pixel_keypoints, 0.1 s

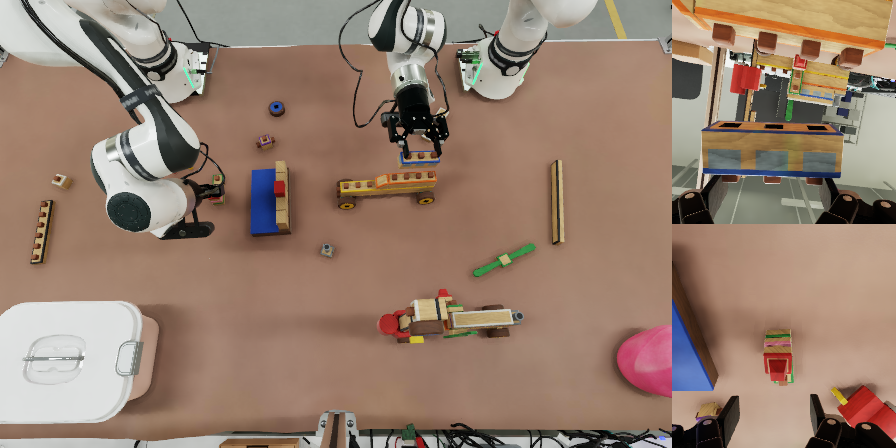R -346 -92 921, -1 -21 98, -100 8 1, 63. L 205 -162 821, 10 95 -30, 99 -6 15, 77. Camera 933, -2 -35 -94

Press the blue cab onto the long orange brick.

R352457500387446500354450500 L570344531589404513565406530
